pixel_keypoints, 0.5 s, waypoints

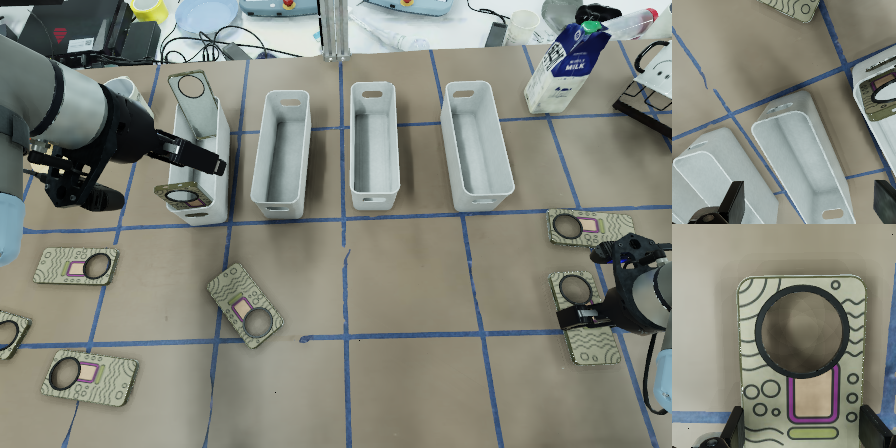R 434 171 636, 4 41 91, 100 -6 -2, 77. L -199 -92 534, 35 11 93, -88 -30 37, 88. Camera 693, -5 -41 -91

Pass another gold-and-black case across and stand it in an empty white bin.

R776582377694606392721585422 L317381467387382458422445424
